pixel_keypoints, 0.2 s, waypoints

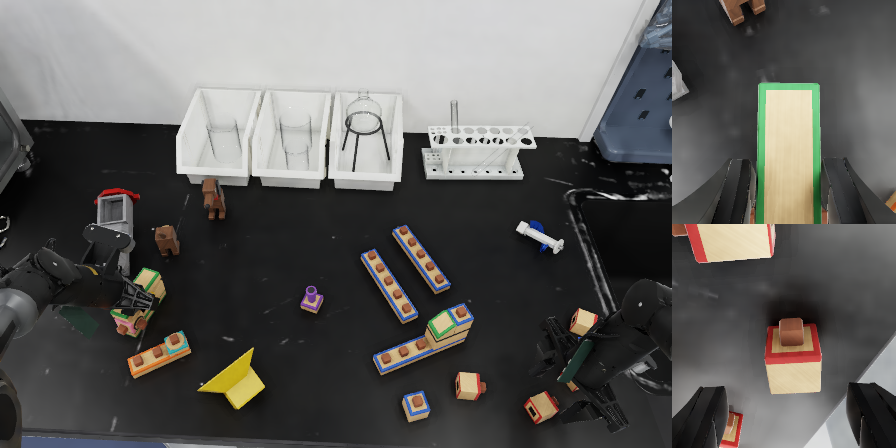R 320 247 714, -27 68 69, 35 73 -59, 55. L -337 116 810, 17 21 96, 94 25 -22, 31. Camera 766, 0 -65 -76

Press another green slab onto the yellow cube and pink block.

R769689500700713501733788498 L251589503304603507294598498
